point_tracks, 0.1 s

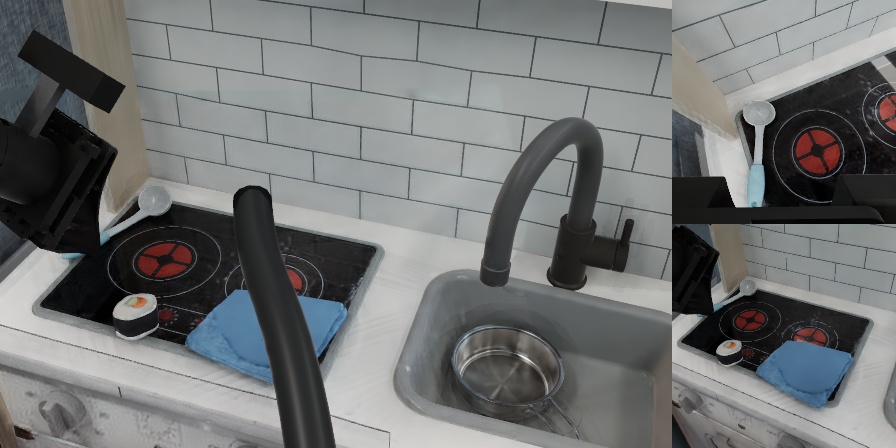R -233 14 742, 39 22 89, 76 48 -45, 25. Camera 570, 0 -80 -60
0: (-25.5, 208.1, 0.634)
1: (63.6, 227.5, 0.752)
2: (94.2, 251.5, 0.732)

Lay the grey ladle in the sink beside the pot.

0: (-32.7, 187.7, 0.642)
1: (57.9, 206.3, 0.759)
2: (87.5, 230.6, 0.739)
